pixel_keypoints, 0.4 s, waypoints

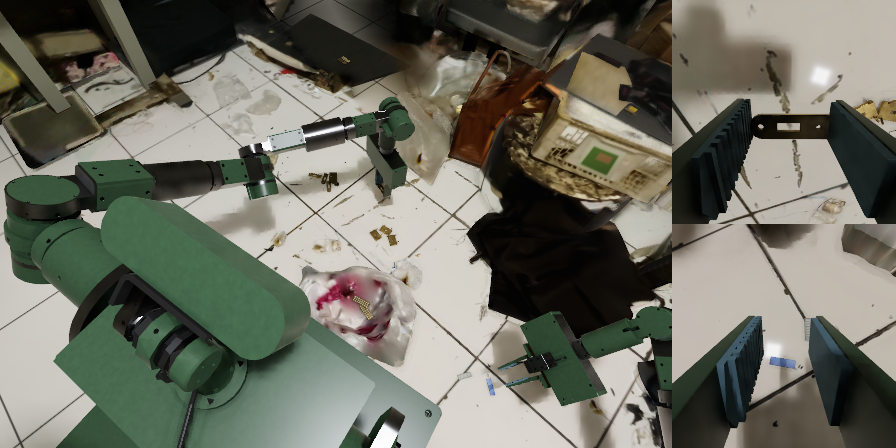R 365 317 787, -56 55 62, -25 -82 51, 28. L 140 -110 1109, 5 57 82, 39 75 -54, 45. Camera 974, 0 -53 -85

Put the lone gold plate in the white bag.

R725697500679745498666706502 L558462411560518414551495415
